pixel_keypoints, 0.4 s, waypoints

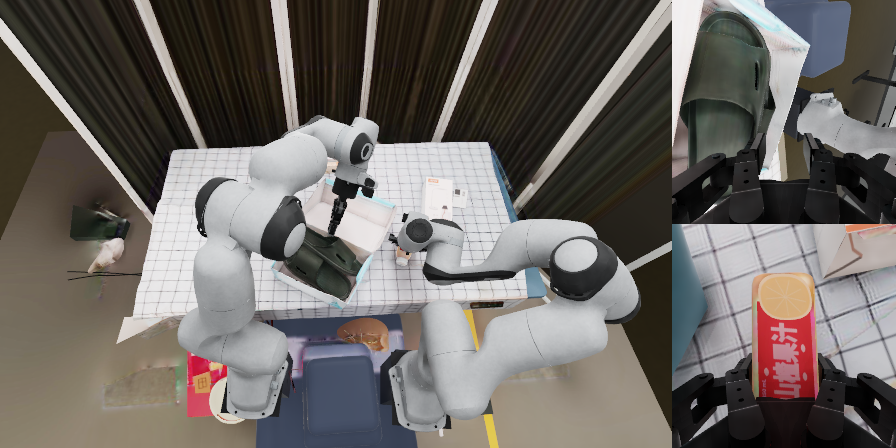R 252 78 1282, 8 18 98, 95 29 -13, 50. L -11 13 1085, -31 92 25, 1 27 -96, 36. Camera 1177, 2 -50 -87

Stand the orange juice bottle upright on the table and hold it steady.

R579518468571524469578527473 L508451500496509504496503496
